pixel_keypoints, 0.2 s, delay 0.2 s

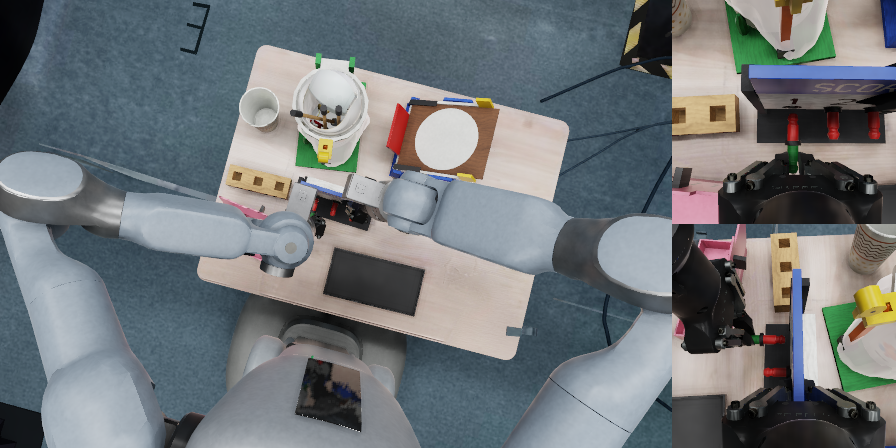R 19 -54 1021, -35 -7 93, 29 -95 4, 8. L -58 -14 1063, 9 -13 99, 95 30 -4, 11. Camera 1138, 0 -5 -100

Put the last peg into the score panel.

R531467502507473502509459502 L468492501480485501472481500
